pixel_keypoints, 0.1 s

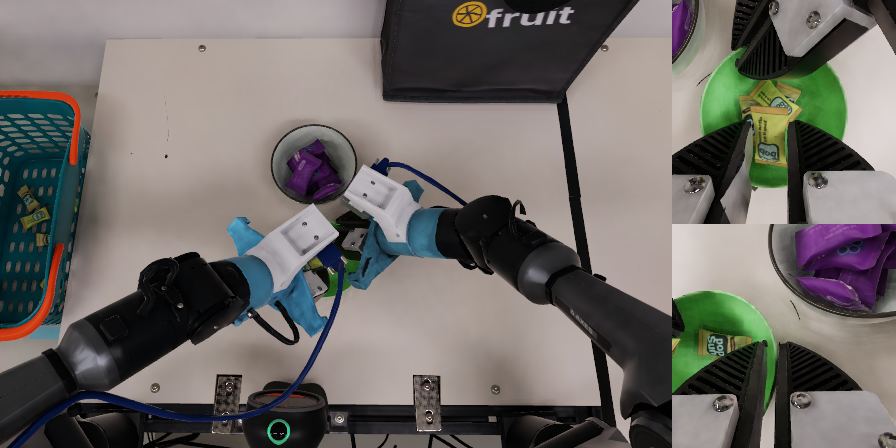R 8 8 676, -63 -1 77, 50 -77 40, 6. L -36 55 636, 37 -5 93, 63 74 -22, 22. Camera 847, -1 -27 -96

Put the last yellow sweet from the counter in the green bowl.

R567511500502516502509501498 L433585519480573521471556513
